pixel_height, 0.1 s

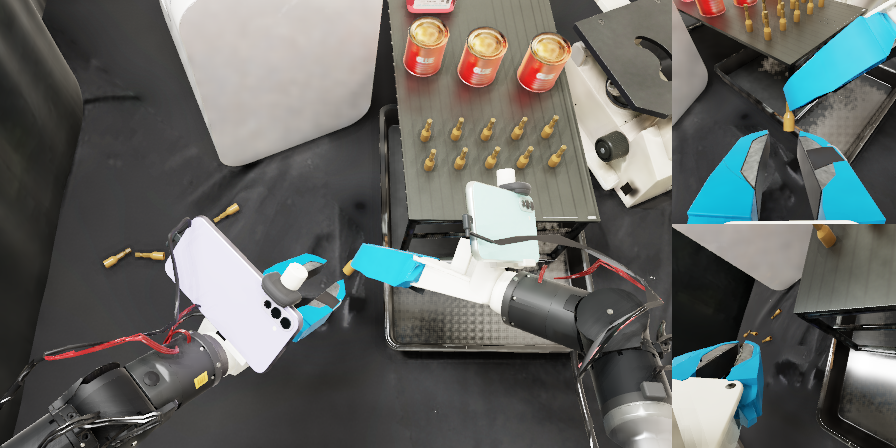R 50 698 262, -69 56 47, 68 71 16, 6. L 2 706 233, 59 58 56, 68 2 -74, 26. Camera 886, 1 92 40, 100 -2 0

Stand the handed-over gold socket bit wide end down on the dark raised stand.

R389244203508505490494 L315282177480485495501
